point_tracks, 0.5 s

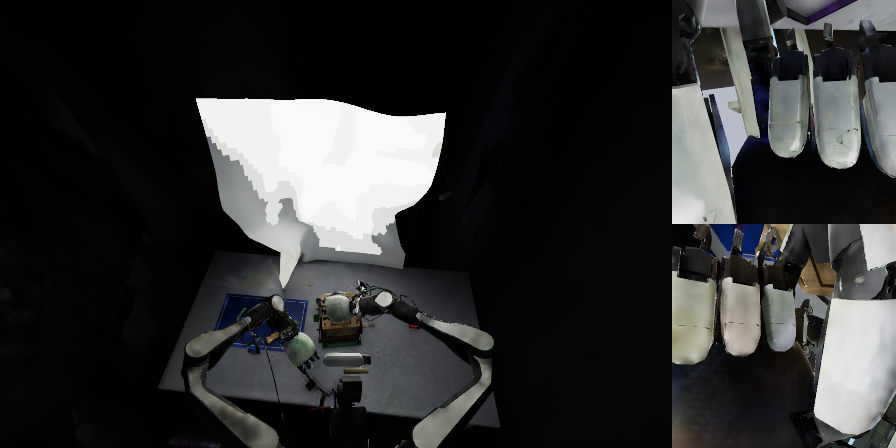R 14 317 1137, -2 62 78, 99 -7 8, 14, tips 44 92 68, 46 51 73, 26 76 6, 41 75 -7, 54 72 -21. L -143 484 1093, -43 80 42, 72 58 -37, 25, tips 45 -96 67, 45 -45 69, 25 -71 7, 30 -78 -18, 50 -69 -22. Camera 1209, 1 -64 -77
0: (340.7, 293.8, 1.043)
1: (335.3, 308.2, 1.136)
2: (344.2, 307.4, 1.138)
3: (0.044, 0.092, 0.068)
4: (0.046, 0.051, 0.073)
5: (0.026, 0.076, 0.006)
6: (0.041, 0.075, -0.007)
7: (0.054, 0.072, -0.021)
10: (309.5, 336.0, 1.043)
11: (300.8, 361.9, 1.085)
12: (292.5, 352.6, 1.102)
13: (0.045, -0.096, 0.067)
14: (0.045, -0.045, 0.069)
15: (0.025, -0.071, 0.007)
16: (0.030, -0.078, -0.018)
17: (0.050, -0.069, -0.022)

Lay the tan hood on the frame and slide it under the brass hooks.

0: (340.8, 294.1, 1.043)
1: (337.4, 308.6, 1.136)
2: (342.6, 308.0, 1.137)
3: (0.044, 0.092, 0.067)
10: (309.4, 336.0, 1.042)
11: (301.2, 362.4, 1.084)
12: (292.0, 352.1, 1.102)
14: (0.045, -0.046, 0.069)
